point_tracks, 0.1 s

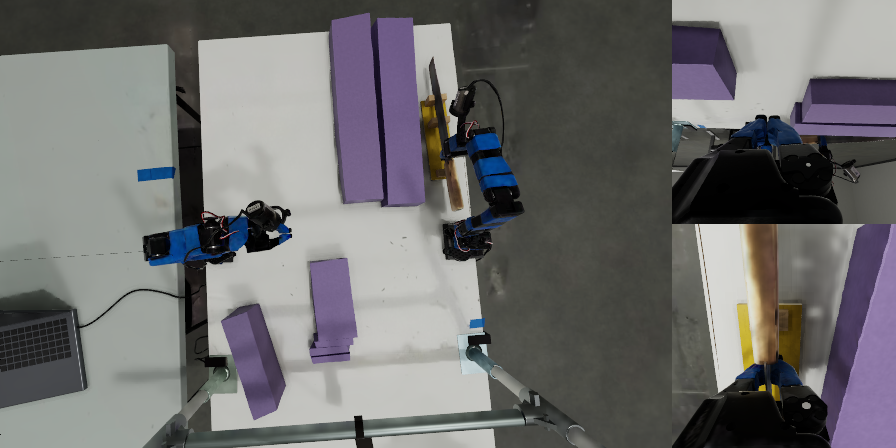R 286 -184 680, -1 2 100, -99 11 -1, 2. L -113 7 557, 67 -4 74, -14 -99 7, 0. Camera 717, 0 -7 -100
0: (465.1, 140.3, 0.560)
1: (446.1, 155.4, 0.680)
2: (438.0, 156.3, 0.679)
10: (231.8, 230.3, 0.468)
11: (284.2, 222.6, 0.558)
12: (285.3, 231.5, 0.556)

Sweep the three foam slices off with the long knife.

0: (475.4, 129.9, 0.515)
1: (452.5, 146.0, 0.635)
2: (444.6, 146.9, 0.635)
10: (230.7, 229.7, 0.466)
11: (283.5, 222.1, 0.556)
12: (284.6, 231.0, 0.554)
